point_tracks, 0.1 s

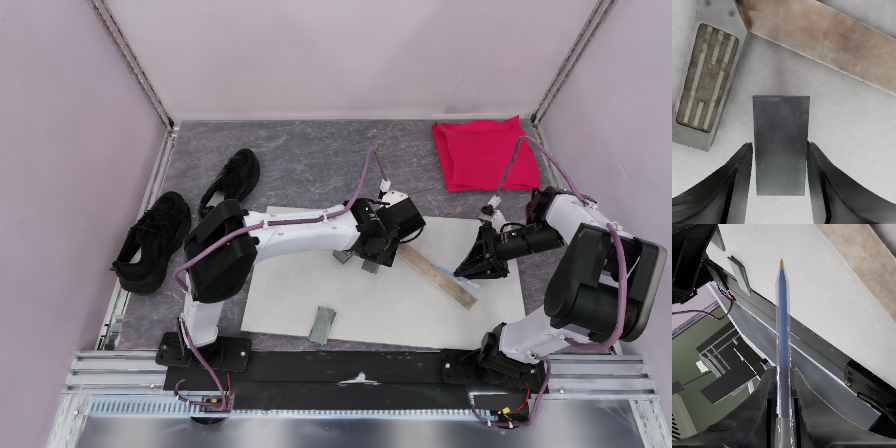R 264 101 781, -75 31 58, 63 58 51, 9. L 91 67 856, 17 4 98, 94 30 -18, 37. Camera 851, -3 -50 -87
0: (520.6, 257.0, 0.712)
1: (458.1, 268.3, 0.774)
2: (464.4, 275.3, 0.788)
10: (371.2, 255.0, 0.738)
11: (387.2, 256.9, 0.851)
12: (363.5, 249.1, 0.861)

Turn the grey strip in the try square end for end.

0: (520.6, 257.0, 0.712)
1: (459.1, 269.4, 0.776)
2: (463.4, 274.3, 0.786)
10: (385.6, 257.0, 0.733)
11: (385.1, 252.1, 0.854)
12: (366.9, 254.9, 0.852)
